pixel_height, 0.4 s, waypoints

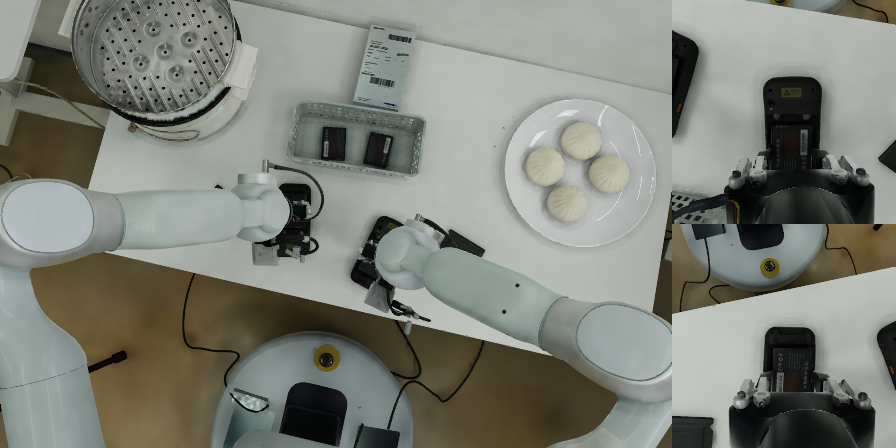R 75 1195 80, -10 99 4, -88 -11 46, 50. L -95 1197 181, 11 98 14, -99 10 4, 49. Camera 1233, -1 99 13, 100 1 0

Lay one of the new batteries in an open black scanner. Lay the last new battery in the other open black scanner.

R379260036501500494491 L292213035497500504489
